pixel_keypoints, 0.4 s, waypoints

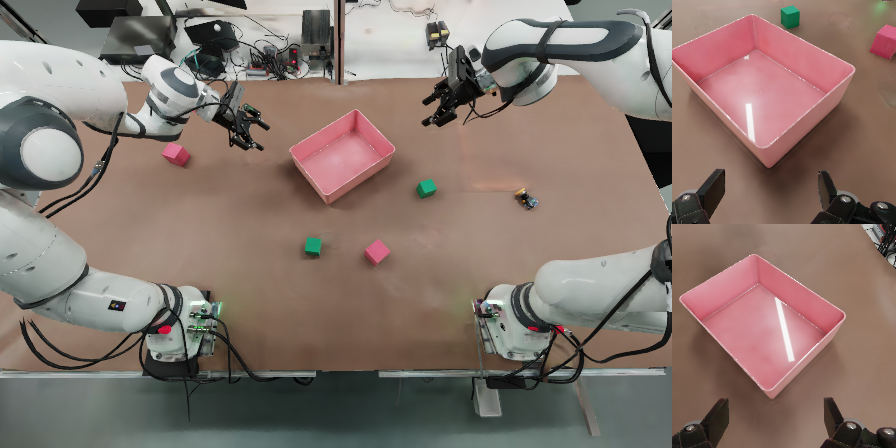R 277 -347 842, -61 19 77, 13 -94 33, 77. L -241 -289 916, 71 33 62, -15 93 -33, 77. Camera 935, -1 -35 -94

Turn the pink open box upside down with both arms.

R608374701573402648575366649 L418385673446418619452382619
